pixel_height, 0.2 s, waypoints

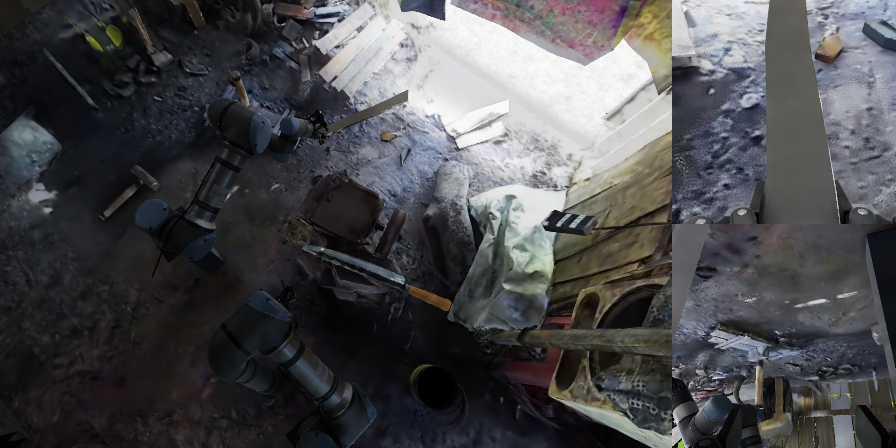R -238 1521 245, -31 50 80, -93 -1 -36, 79. L -53 1710 1001, 46 81 37, 49 12 -86, 47. Camera 1946, 0 95 31, 100 0 0

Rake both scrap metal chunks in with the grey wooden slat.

R272286425500500500499 L336133165511503493461
